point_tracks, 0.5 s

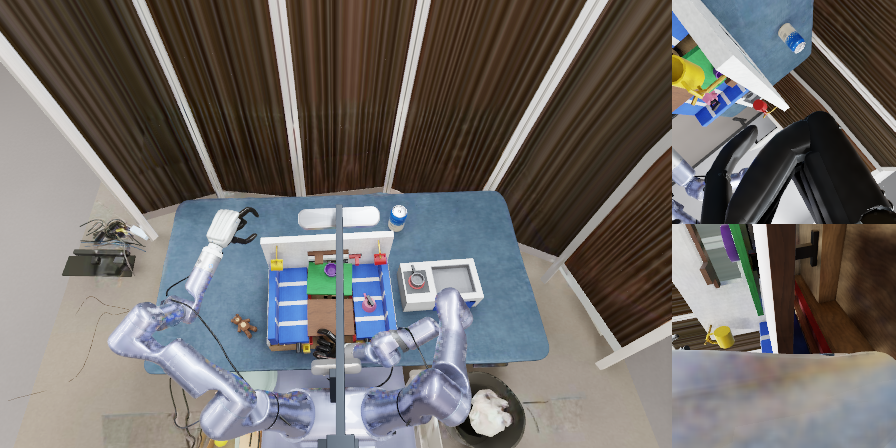R -59 353 1281, -51 -69 51, -11 65 76, 10, tips -16 97 115, -32 108 141, -31 77 88, -46 80 76, -61 81 63. L -242 6 1171, 87 3 50, 11 -99 -13, 50, tips 21 88 122, 42 130 141, 32 81 73, 48 82 65, 64 82 55. Camera 1389, 0 -51 -86
0: (337.0, 363.2, 1.219)
1: (318.5, 329.4, 1.269)
2: (317.8, 333.4, 1.292)
3: (-0.016, 0.097, 0.115)
4: (-0.032, 0.108, 0.141)
5: (-0.031, 0.077, 0.088)
6: (-0.046, 0.080, 0.076)
7: (-0.061, 0.081, 0.063)
10: (214.4, 224.7, 1.111)
11: (256.2, 214.5, 1.166)
12: (254.2, 237.4, 1.175)
13: (0.021, 0.088, 0.122)
14: (0.042, 0.130, 0.141)
15: (0.032, 0.081, 0.073)
16: (0.048, 0.082, 0.065)
17: (0.064, 0.082, 0.055)

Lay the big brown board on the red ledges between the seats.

0: (339.5, 363.7, 1.226)
1: (320.7, 330.9, 1.280)
2: (320.2, 333.5, 1.295)
4: (-0.032, 0.107, 0.141)
10: (214.4, 224.7, 1.111)
11: (256.3, 213.7, 1.166)
12: (254.2, 238.2, 1.175)
13: (0.021, 0.089, 0.121)
